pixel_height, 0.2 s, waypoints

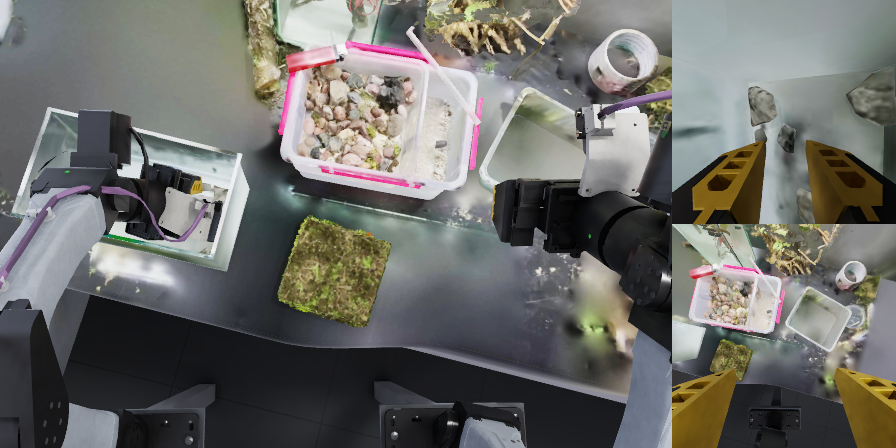R 260 550 141, -2 87 49, 100 0 3, 93. L -160 834 193, 46 87 16, -23 29 -93, 35. Camera 863, 6 98 20, 100 -6 0

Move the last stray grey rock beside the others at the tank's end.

L165198069496496513501
